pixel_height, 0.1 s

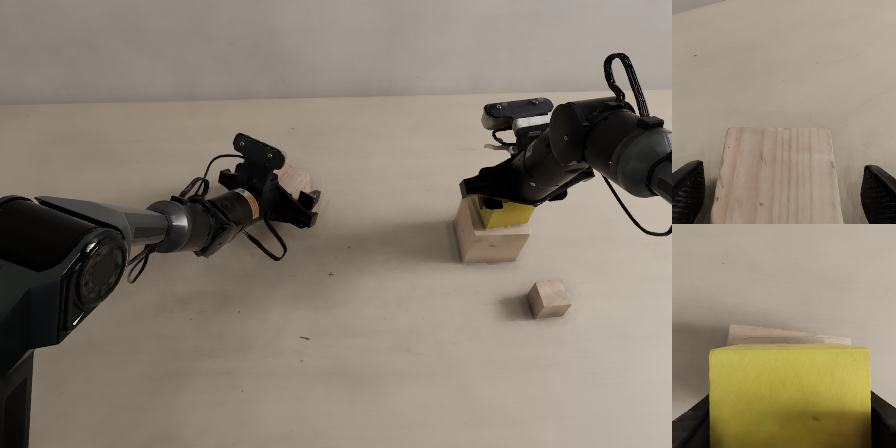R 233 569 431, -5 94 34, 99 0 16, 60. L -73 655 515, 42 55 72, 86 0 -51, 85. Camera 684, 0 83 56, 100 0 0

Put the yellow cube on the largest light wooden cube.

R506196115500500500460 L290187029500499500501
